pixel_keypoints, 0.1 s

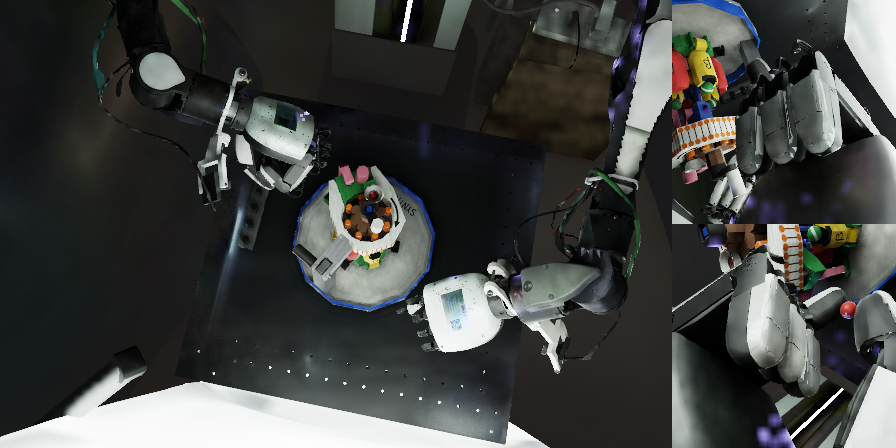R -80 -63 1064, 5 45 89, -99 -9 10, 8, tips 20 88 70, 20 55 74, 16 74 8, 35 72 0, 52 73 -14. L 169 103 1039, -12 -35 93, -88 47 6, 89, tips 29 -127 71, 26 -12 75, 20 -72 11, 36 -69 -3, 50 -67 -14. Camera 1182, 0 -25 -97

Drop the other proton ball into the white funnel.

R463338466483430459469431458t500500500i500500500r500500500 L645671500583637500656581500t500501500i500499500m500500500
